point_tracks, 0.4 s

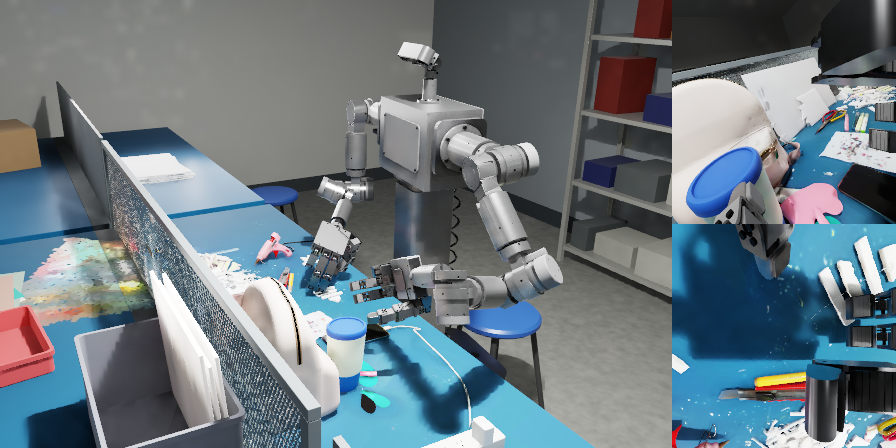R -29 161 1953, -14 84 52, 67 -30 68, 73, tips -59 -52 145, -80 -134 144, -57 -155 142, -5 -90 64. L 68 181 1509, -88 44 -20, -36 -32 87, 129, tips -62 47 147, -95 192 126, -74 218 119, -11 105 32. Camera 855, 0 -94 -34
0: (331.9, 244.2, 1.891)
1: (316.1, 282.1, 1.922)
2: (336.6, 271.2, 1.985)
3: (-0.059, -0.052, 0.145)
4: (-0.080, -0.134, 0.144)
5: (-0.057, -0.155, 0.142)
6: (-0.005, -0.090, 0.064)
10: (408.0, 277.3, 1.533)
11: (352.6, 287.5, 1.574)
12: (378.1, 314.5, 1.444)
13: (-0.062, 0.047, 0.147)
14: (-0.095, 0.192, 0.126)
15: (-0.074, 0.218, 0.119)
16: (-0.011, 0.105, 0.032)

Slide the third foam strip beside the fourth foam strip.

0: (331.6, 244.2, 1.896)
1: (316.2, 282.4, 1.926)
2: (337.1, 271.0, 1.990)
4: (-0.079, -0.133, 0.144)
5: (-0.056, -0.155, 0.142)
10: (408.0, 277.3, 1.533)
11: (352.7, 287.5, 1.574)
12: (378.1, 314.5, 1.444)
